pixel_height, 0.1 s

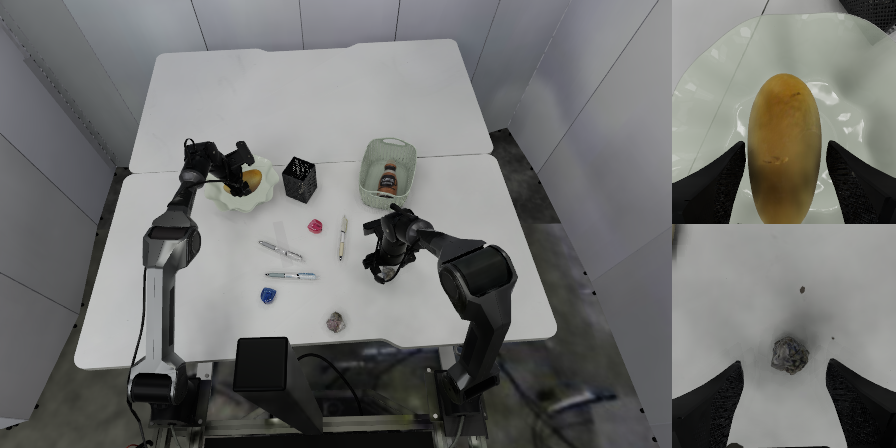R 124 917 422, -1 100 0, 94 1 33, 67. L -292 914 699, 20 93 30, 51 17 -85, 66. Camera 963, -1 86 52, 100 1 0

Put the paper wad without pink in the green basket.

R388269022502500501501 L242182049500500500501
